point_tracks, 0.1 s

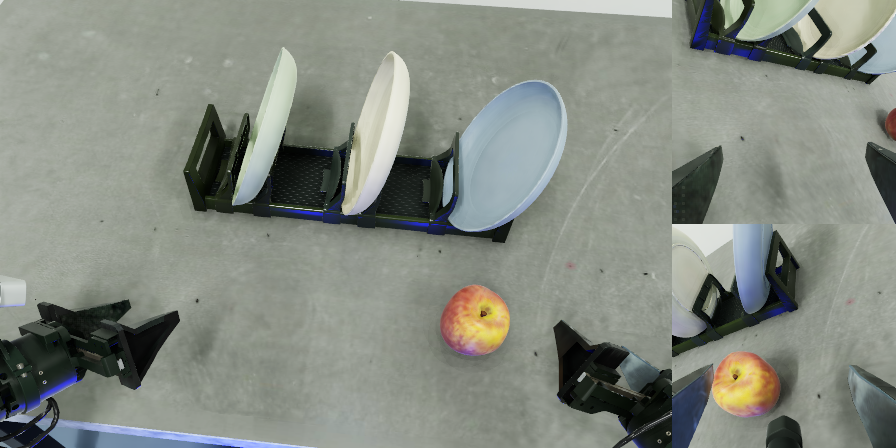R 240 113 554, -23 -49 84, 83 35 43, 84. L -191 90 595, 64 -33 70, 74 3 -67, 88. Camera 623, 0 -58 -81
0: (690.7, 451.6, 0.453)
1: (558.0, 331.0, 0.532)
2: (631.0, 361.0, 0.577)
10: (21.6, 376.0, 0.512)
11: (173.7, 322.6, 0.559)
12: (116.1, 308.5, 0.632)

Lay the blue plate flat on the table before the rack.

0: (661.6, 382.3, 0.444)
1: (552.5, 278.6, 0.543)
2: (627.5, 317.6, 0.564)
